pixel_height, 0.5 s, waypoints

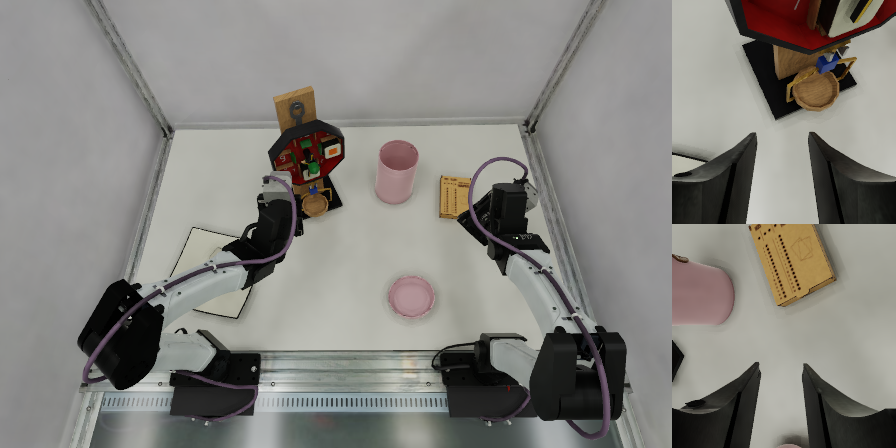R 290 831 477, 6 64 77, 75 48 -46, 31. L -142 809 493, 4 41 91, 100 -2 -4, 40. Camera 970, -3 87 49, 100 3 0

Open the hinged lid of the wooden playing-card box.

R466216099514551560499 L320212135543460512499
